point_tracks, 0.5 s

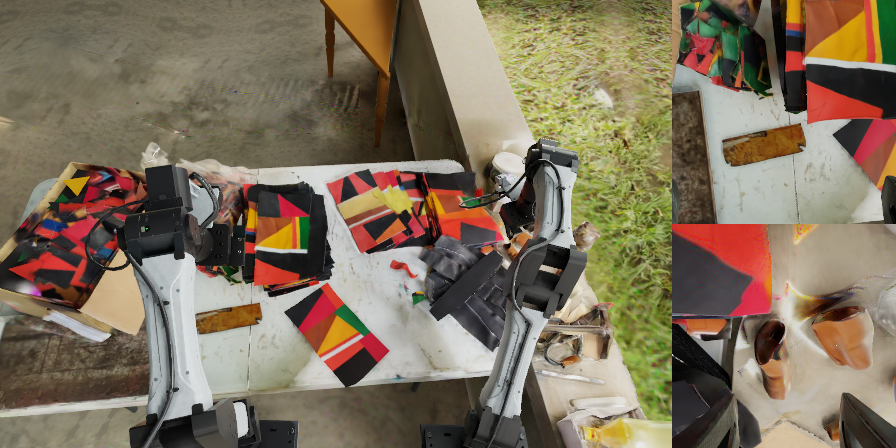R 438 17 1034, 11 57 82, 95 -31 8, 50. L -222 44 779, 1 13 99, 100 0 -1, 98. Camera 970, 0 -56 -83
0: (532.8, 200.2, 0.936)
1: (506.2, 235.5, 1.031)
2: (533.1, 226.4, 1.037)
10: (188.7, 242.5, 0.660)
11: (244.9, 248.3, 0.778)
12: (179.4, 248.2, 0.779)

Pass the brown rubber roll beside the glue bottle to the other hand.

0: (532.5, 203.0, 0.949)
1: (507.3, 239.8, 1.039)
2: (532.9, 230.9, 1.047)
